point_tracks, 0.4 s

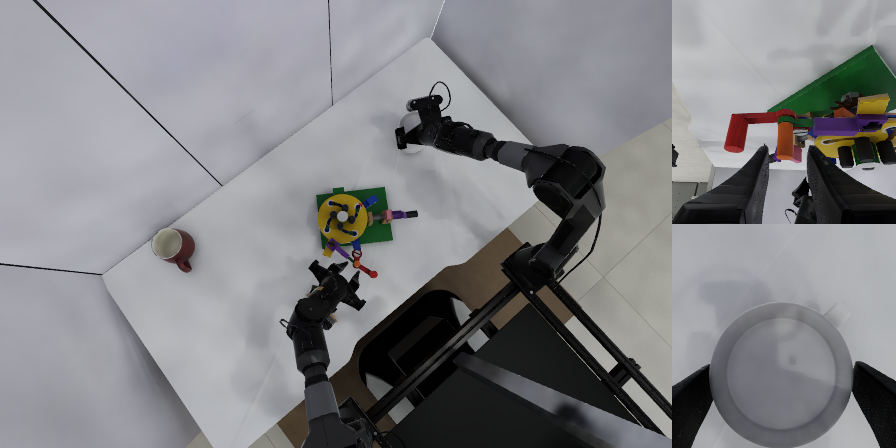R 221 -253 1010, -12 -30 95, 97 -25 4, 99. L 31 113 877, 42 -32 85, -76 -63 13, 28. Camera 1022, 0 -20 -98
0: (433.6, 134.0, 0.896)
1: (396.4, 136.3, 1.007)
2: (438.3, 125.8, 1.012)
10: (327.1, 296.5, 0.775)
11: (341.5, 265.1, 0.880)
12: (357.1, 278.2, 0.874)

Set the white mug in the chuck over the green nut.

0: (431.3, 132.2, 0.906)
1: (394.3, 133.6, 1.016)
2: (436.0, 124.2, 1.023)
10: (327.1, 296.6, 0.775)
11: (341.5, 265.2, 0.881)
12: (357.2, 278.4, 0.874)
